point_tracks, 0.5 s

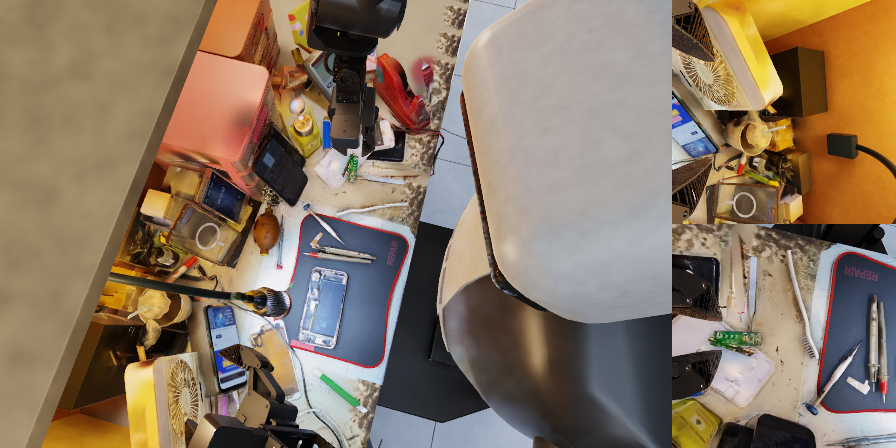R 39 -152 884, 6 45 89, -99 -7 10, 29. L -193 231 603, -73 -16 66, 40 -89 23, 92. Camera 884, 0 -24 -97
0: (353.2, 113.1, 0.777)
1: (365.9, 152.6, 0.881)
2: (342.7, 151.3, 0.886)
10: (252.1, 423.0, 0.524)
11: (220.1, 346.7, 0.616)
12: (183.3, 422.8, 0.590)

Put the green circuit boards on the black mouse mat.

0: (351.8, 114.8, 0.803)
1: (363.3, 153.0, 0.908)
2: (342.7, 151.9, 0.912)
